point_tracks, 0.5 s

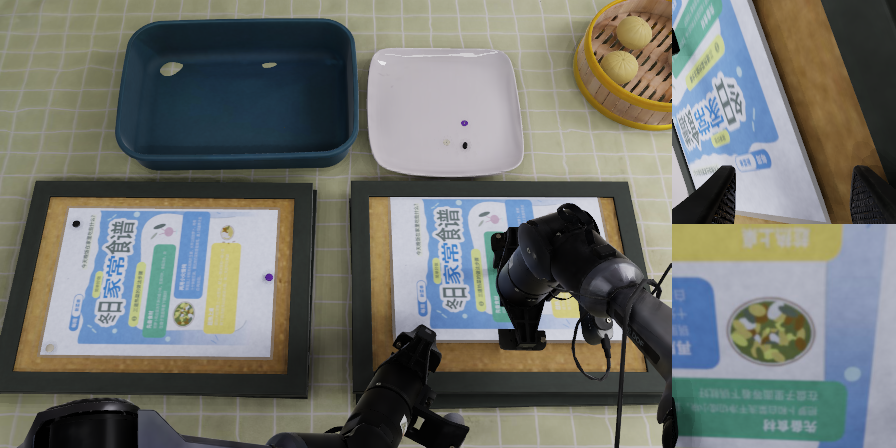R 224 100 850, 1 38 93, -1 93 -38, 96. L 101 158 809, 37 -32 87, -35 82 46, 47. Camera 866, 0 -41 -91
0: (532.9, 272.8, 0.739)
1: (503.8, 258.9, 0.872)
2: (512.0, 345.6, 0.829)
10: (387.8, 406.3, 0.704)
11: (406.6, 370.8, 0.824)
12: (428.8, 331.6, 0.793)

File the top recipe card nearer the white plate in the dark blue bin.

0: (537.9, 260.9, 0.724)
1: (506.8, 247.3, 0.856)
2: (515.1, 334.8, 0.814)
10: (403.1, 373.7, 0.718)
11: (419.8, 344.0, 0.837)
12: (442.0, 303.6, 0.806)
